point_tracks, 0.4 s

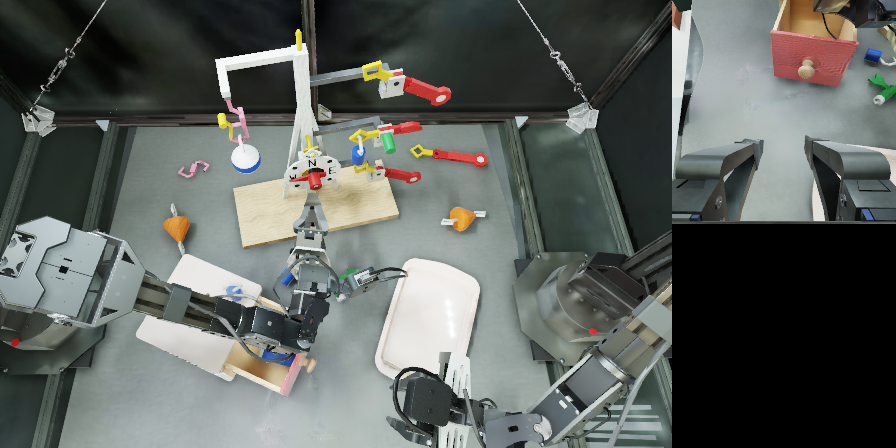R 87 263 662, -71 16 69, 20 -89 41, 35. L -38 -29 748, 12 -90 43, 7 -42 -90, 40. Camera 821, 1 -42 -91
0: (470.4, 415.1, 0.579)
1: (392.6, 424.2, 0.651)
2: (398.2, 384.4, 0.673)
10: (301.8, 274.9, 0.697)
11: (313.5, 197.7, 0.721)
12: (312.5, 214.3, 0.775)

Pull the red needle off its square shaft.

0: (470.3, 415.3, 0.580)
1: (392.6, 424.3, 0.652)
2: (398.2, 384.3, 0.674)
10: (302.2, 272.5, 0.690)
11: (313.1, 194.4, 0.714)
12: (313.1, 211.4, 0.768)
